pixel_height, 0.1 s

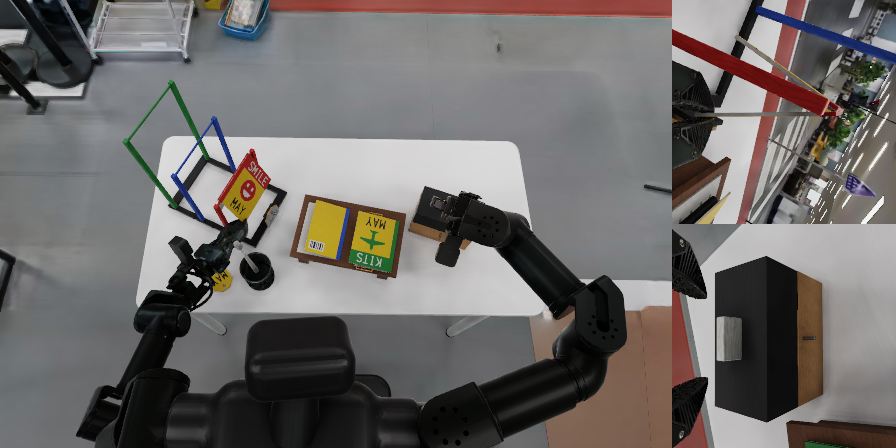R 344 1116 502, 18 86 48, -94 0 34, 71. L -243 1203 488, 51 19 84, 81 -44 -39, 3. Camera 1315, 2 93 37, 100 -2 0

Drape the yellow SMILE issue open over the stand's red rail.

R455207199500500500501 L244223109500500500497
